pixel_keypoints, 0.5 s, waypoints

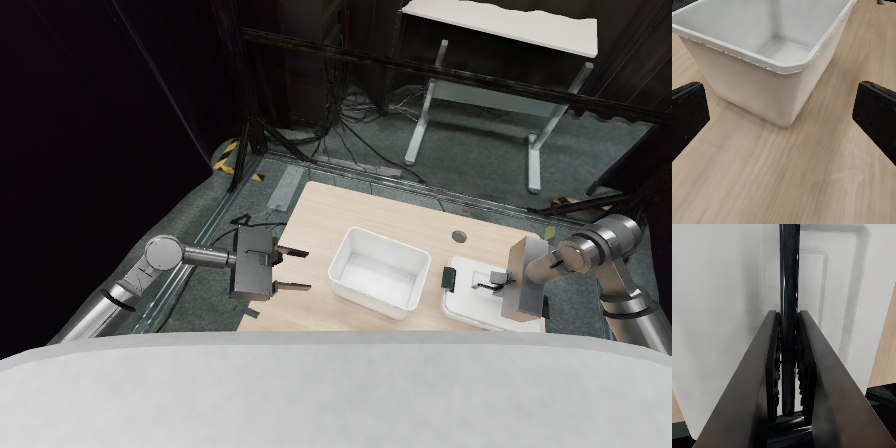R 411 169 805, 7 38 92, 31 -88 35, 7. L -81 116 800, 86 20 47, 11 82 -56, 83. Base. Camera 876, 0 -56 -83

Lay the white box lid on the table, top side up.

R678591531657611528659600525 L423566529470602530468551523 B500500500
